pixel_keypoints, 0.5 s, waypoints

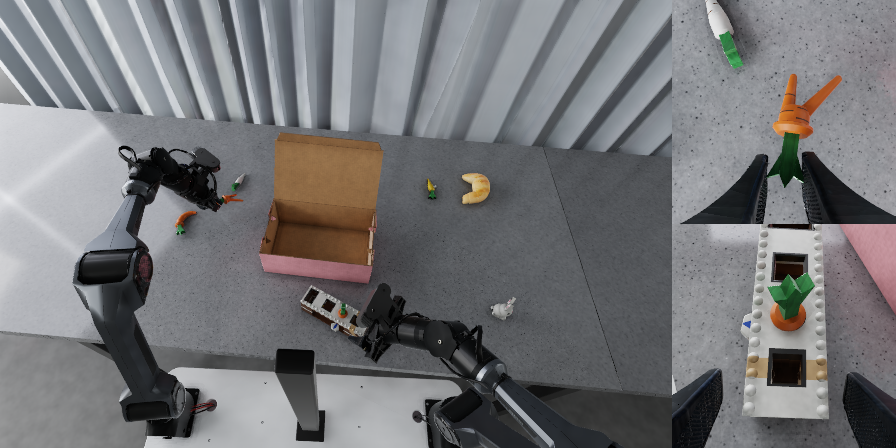R 57 217 796, -61 13 78, 49 -72 49, 70. L -317 -60 954, 24 26 94, 75 56 -35, 20. Camera 834, 3 -56 -83

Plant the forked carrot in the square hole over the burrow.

R565661519520666531529637504 L350441500381469504376462496
